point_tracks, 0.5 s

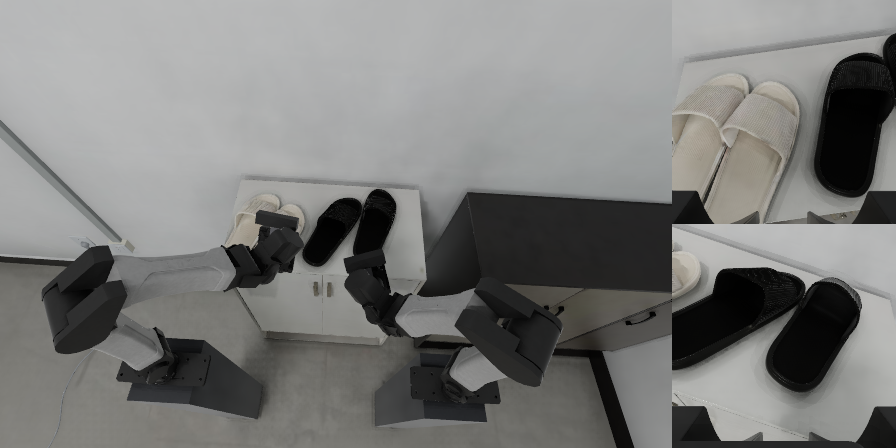R 88 144 924, -8 -45 89, 96 -26 -5, 38. L -143 82 892, 8 -29 95, 98 20 -2, 40. Camera 908, 2 -52 -85
0: (376.9, 307.5, 0.817)
1: (358.2, 280.5, 0.926)
2: (379.3, 275.0, 0.923)
10: (268.5, 275.7, 0.778)
11: (292.2, 257.9, 0.892)
12: (269.4, 253.2, 0.893)

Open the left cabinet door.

0: (379.4, 344.8, 0.863)
1: (360.0, 314.0, 0.968)
2: (380.8, 310.5, 0.970)
10: (293.9, 321.1, 0.852)
11: (311.5, 293.5, 0.961)
12: (290.4, 290.5, 0.961)
